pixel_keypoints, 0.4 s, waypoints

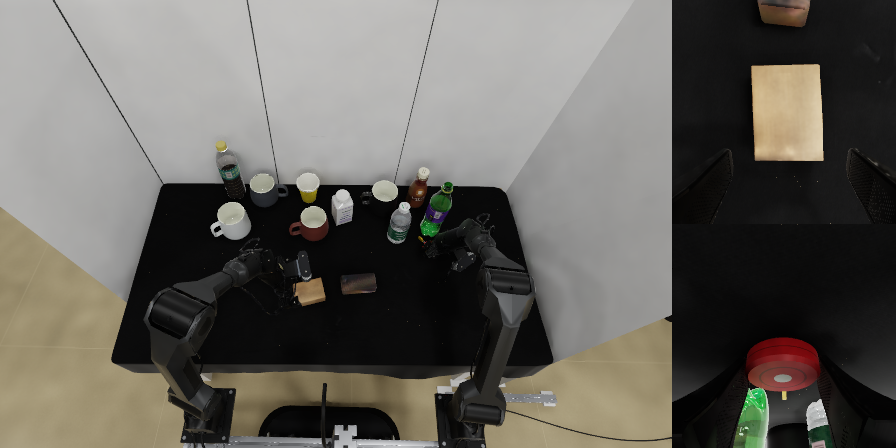R 299 72 1190, -28 22 94, -79 50 -35, 51. L -116 182 1056, 31 45 84, 22 83 -52, 87. Camera 1064, 2 -52 -85

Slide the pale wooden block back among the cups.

R617524498604525500585545495 L446582529468631525461576528
